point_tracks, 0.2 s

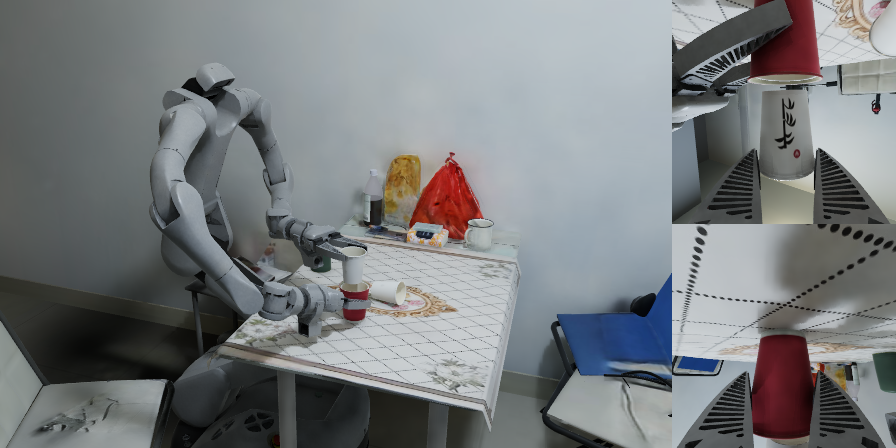R 52 214 1761, 60 7 80, -77 -21 60, 87. L 47 80 1720, 68 23 -70, 73 -24 64, 75. Camera 868, 0 -94 -34
0: (328.5, 300.3, 1.666)
1: (369.3, 304.7, 1.729)
2: (339.7, 293.9, 1.793)
10: (324.1, 241.8, 1.804)
11: (364.8, 248.1, 1.750)
12: (340.4, 257.3, 1.690)

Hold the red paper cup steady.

0: (328.0, 300.7, 1.666)
1: (368.2, 305.0, 1.731)
2: (339.5, 294.5, 1.793)
10: (325.5, 251.3, 1.810)
11: (365.5, 257.0, 1.755)
12: (342.4, 266.6, 1.697)
